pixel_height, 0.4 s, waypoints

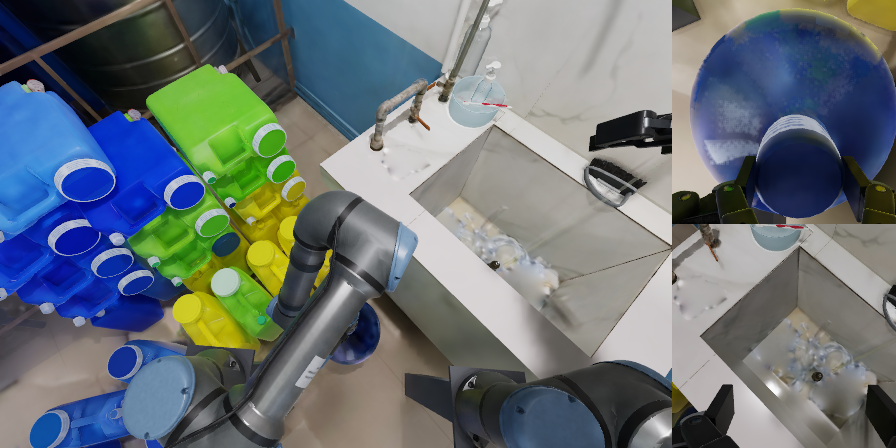R 391 354 275, 5 89 45, 100 -1 -9, 88. L -10 1137 122, 0 100 0, 42 0 91, 58. Camera 1156, -4 91 42, 100 4 0

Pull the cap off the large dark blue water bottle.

L347323059500500500460
